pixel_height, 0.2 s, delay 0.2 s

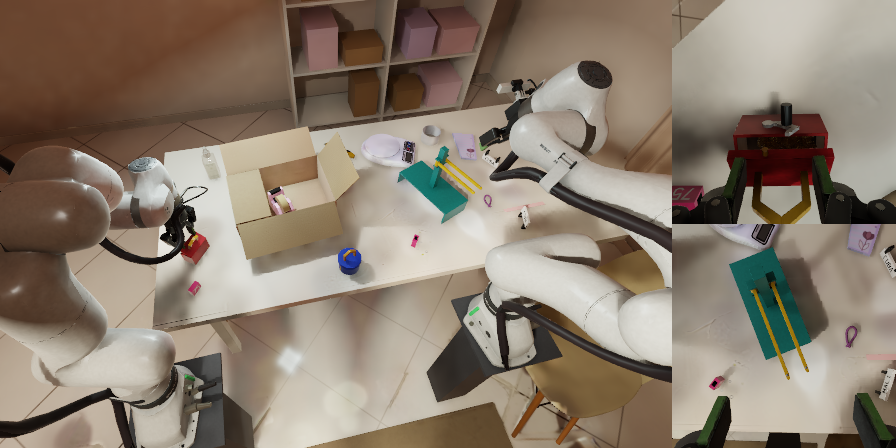R 448 692 775, -12 89 43, 97 0 25, 85. L -492 996 661, -1 100 0, 38 1 92, 48. Camera 1084, 0 81 59, 100 0 0

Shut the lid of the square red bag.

R496144392500500500501 L187239083500500500500
